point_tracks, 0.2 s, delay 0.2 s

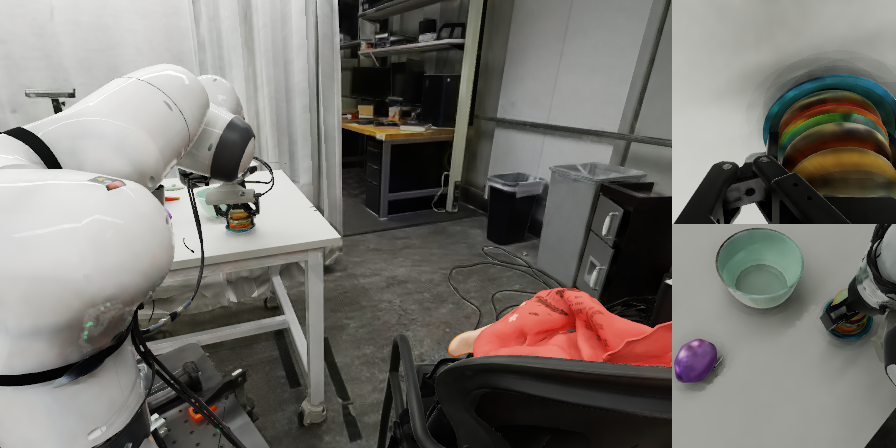R -308 -3 1218, 1 78 63, -100 5 -5, 71. Camera 465, 0 -93 -37
0: (234.4, 192.6, 1.143)
1: (255.2, 222.5, 1.220)
2: (226.8, 223.9, 1.216)

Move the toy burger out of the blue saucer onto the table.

0: (234.8, 183.7, 1.136)
1: (253.4, 214.7, 1.214)
2: (228.2, 215.3, 1.210)
